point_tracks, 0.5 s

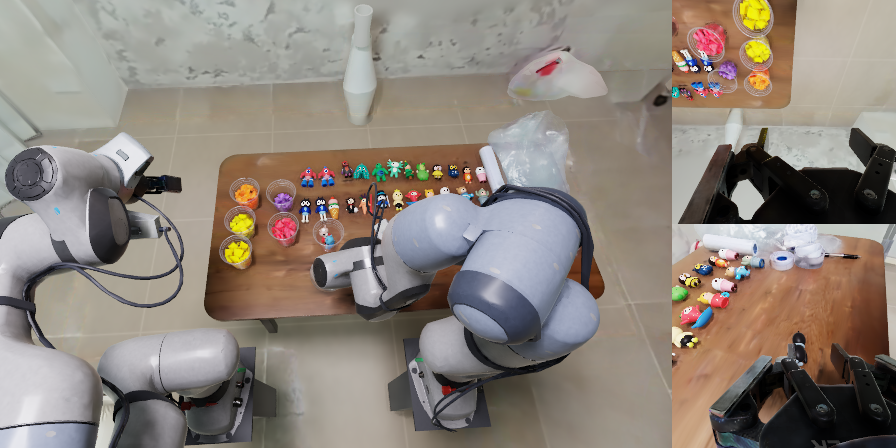R 221 100 1077, 76 -3 65, 40 81 -42, 45. L -393 -78 823, -1 -4 100, -100 6 -1, 88. Camera 1090, 0 -46 -89
0: (385.3, 263.2, 0.998)
1: (408.1, 249.5, 1.090)
2: (419.0, 268.8, 1.063)
10: (126.0, 184.8, 0.703)
11: (131.0, 189.7, 0.822)
12: (180.7, 186.8, 0.823)

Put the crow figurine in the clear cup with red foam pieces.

0: (378.0, 262.6, 1.017)
1: (401.9, 251.2, 1.109)
2: (411.6, 270.7, 1.080)
10: (126.0, 184.8, 0.703)
11: (131.0, 189.6, 0.822)
12: (180.7, 186.8, 0.823)
